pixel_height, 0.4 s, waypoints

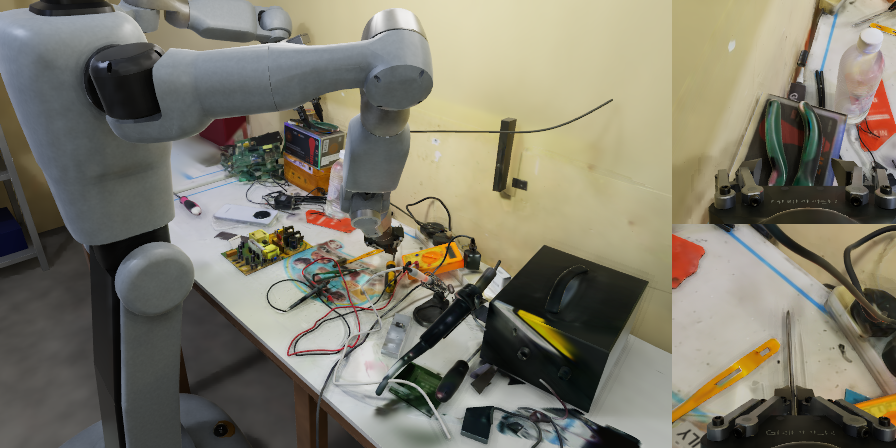R 142 663 1038, 31 78 55, 95 -26 -16, 5. L -60 467 1442, 40 88 -26, -54 0 -84, 65. Camera 684, 0 49 87, 100 0 0

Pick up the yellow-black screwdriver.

R376246034508468500495 L308107272500500500501
